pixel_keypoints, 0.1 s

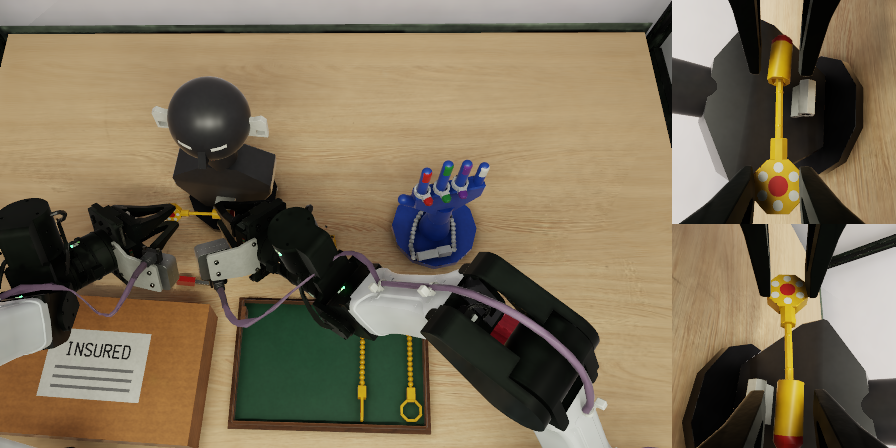R -152 -10 853, -75 -41 52, -1 -78 -63, 26. L -233 -7 850, 68 -44 59, 1 81 59, 25. Camera 871, 1 -40 -92

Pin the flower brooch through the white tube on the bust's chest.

R452546500393507499389472502 L253554500334507496330479505
